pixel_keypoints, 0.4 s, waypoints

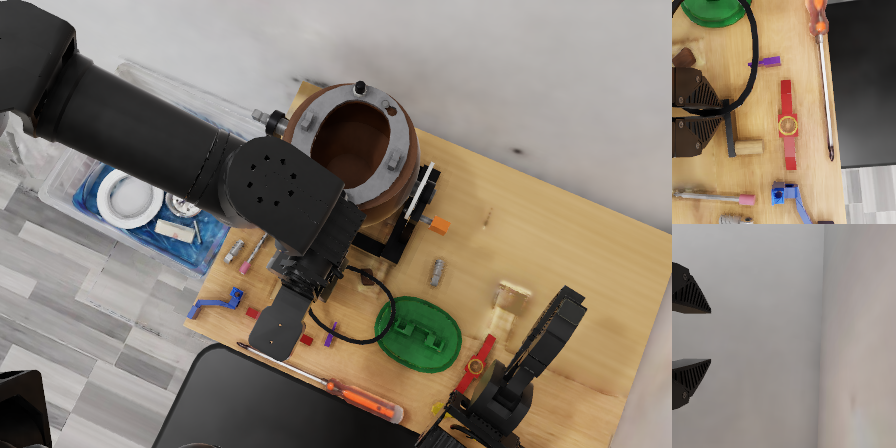R 272 92 681, 46 -83 -32, 35 -15 92, 44. L -33 81 825, 0 23 97, -87 -48 11, 7. Camera 884, 0 -23 -97

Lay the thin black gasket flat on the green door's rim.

R676733500733631497732606503 L527602494516611495529621496
